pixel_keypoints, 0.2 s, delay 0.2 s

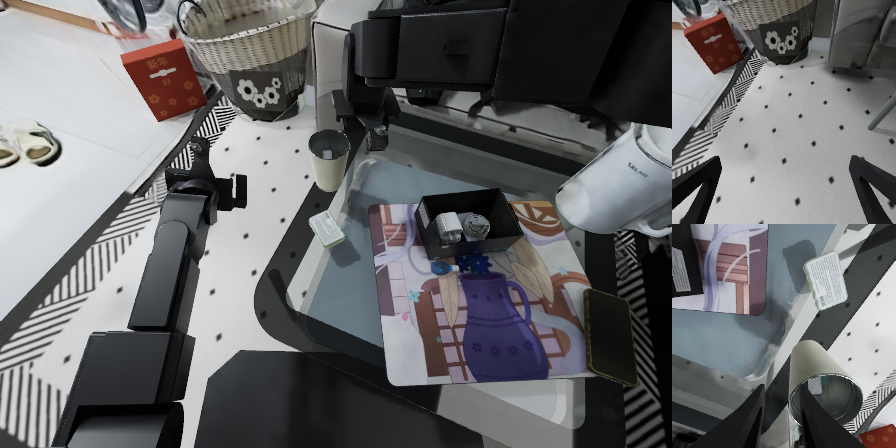R 44 -148 552, -4 54 84, -99 9 -11, 26. L -256 -98 637, -10 -46 88, 99 8 15, 99. Base. Camera 581, 2 -49 -87

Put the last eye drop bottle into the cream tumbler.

R558310502555406486527399494 B500500500
